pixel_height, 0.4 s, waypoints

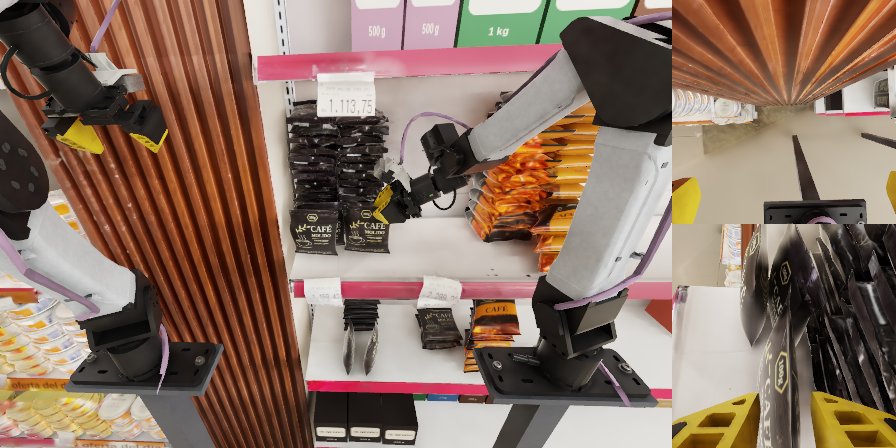R 86 306 582, -81 54 24, 15 -21 97, 26. L -348 115 474, 2 90 44, 100 0 -4, 94. Camera 801, -2 50 86, 100 4 0

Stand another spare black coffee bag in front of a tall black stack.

R403192545505516508499
